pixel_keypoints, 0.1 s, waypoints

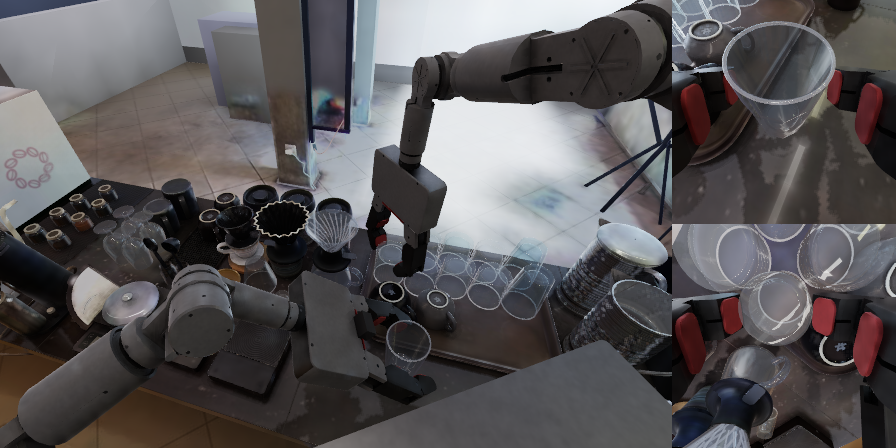R 143 91 821, 0 73 68, 47 60 -65, 56. L 156 264 654, 76 40 52, 12 68 -72, 104. Base. Head -18 42. Camera 702, 0 -74 -67

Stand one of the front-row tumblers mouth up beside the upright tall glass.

R561503502548542497562566507 L535673499586742494567649501 B500500500 E500500
